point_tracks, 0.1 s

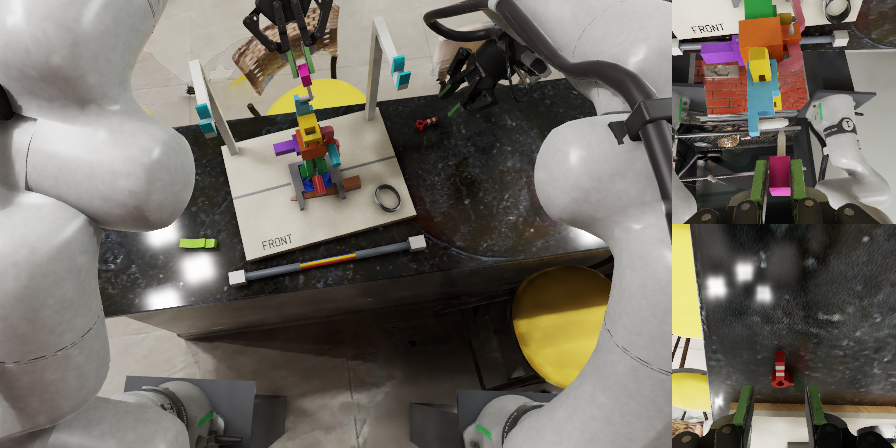R 239 -253 987, -46 44 77, 33 89 -31, 36. L -51 -238 712, 23 88 42, 97 -26 1, 14. Camera 917, -1 -32 -95
0: (491.8, 62.4, 0.895)
1: (445.2, 92.2, 0.996)
2: (456.1, 113.7, 0.979)
10: (279.6, -21.3, 0.661)
11: (313.0, 63.2, 0.712)
12: (290.9, 69.0, 0.712)

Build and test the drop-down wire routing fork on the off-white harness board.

0: (490.8, 63.1, 0.897)
1: (444.4, 92.8, 0.998)
2: (455.1, 114.2, 0.981)
10: (279.4, -21.2, 0.661)
11: (308.2, 64.4, 0.712)
12: (295.2, 67.9, 0.712)
